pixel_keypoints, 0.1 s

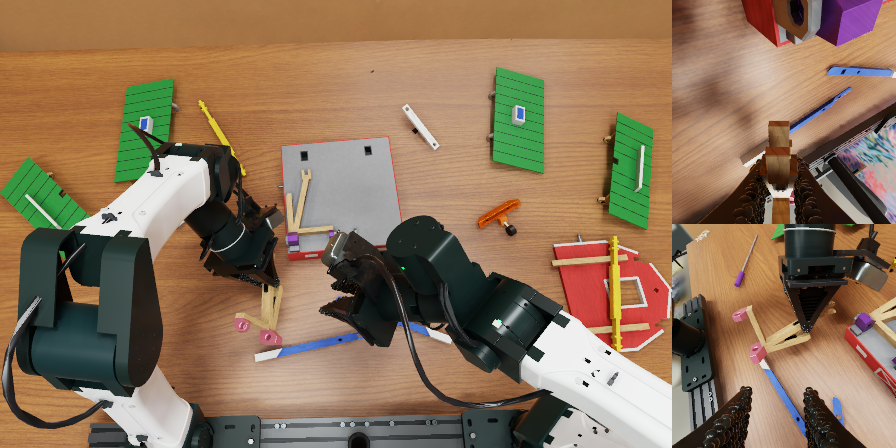R -3 99 601, -76 11 64, 37 -73 57, 31. L -108 92 719, 44 67 60, 86 -13 -49, 16. Camera 789, 0 -35 -94

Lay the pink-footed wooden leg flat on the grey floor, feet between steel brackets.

R556606491478641501488594491 L384513467448579458439581452
